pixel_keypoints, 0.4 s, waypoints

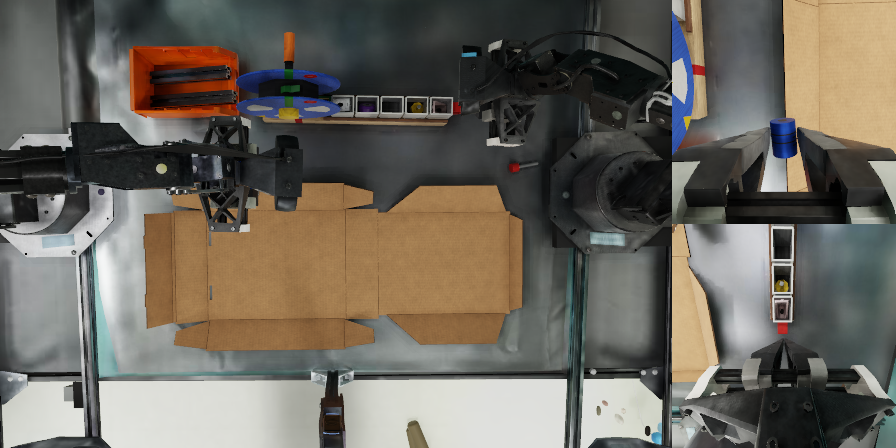R 230 -193 806, -32 -4 95, 0 -100 -4, 0. L -124 -67 734, 22 -3 97, -2 100 3, 19. Camera 864, 1 3 -100

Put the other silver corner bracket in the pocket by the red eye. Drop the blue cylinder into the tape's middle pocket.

R711302500649334492650316492 L424427494454444494454424495
